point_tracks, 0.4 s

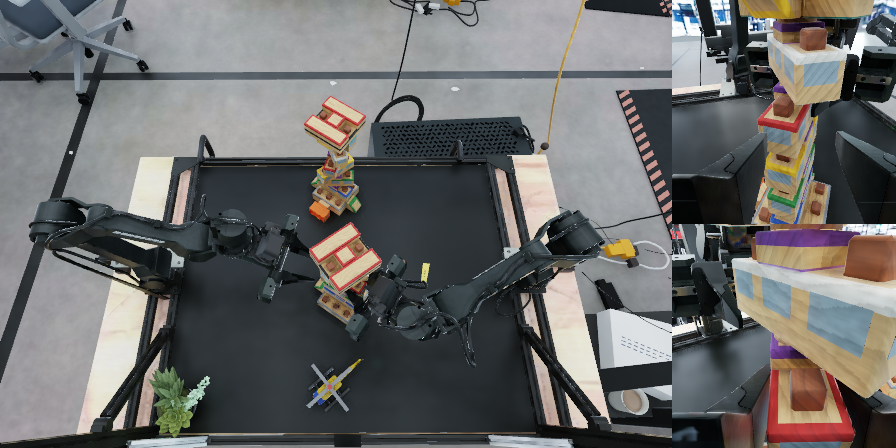R 24 120 843, -81 -44 39, 57 -75 34, 31. L -50 94 841, 95 31 6, -26 88 -40, 45. Camera 1010, 0 -41 -91
0: (396.4, 309.7, 0.796)
1: (340.7, 289.9, 0.834)
2: (354.2, 270.7, 0.852)
10: (258.0, 251.2, 0.834)
11: (307.9, 282.7, 0.828)
12: (316.5, 254.6, 0.854)

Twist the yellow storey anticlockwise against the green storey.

0: (396.4, 309.7, 0.796)
1: (344.8, 283.9, 0.840)
2: (350.1, 276.5, 0.847)
10: (262.8, 243.2, 0.861)
11: (306.9, 279.5, 0.850)
12: (319.0, 253.0, 0.875)
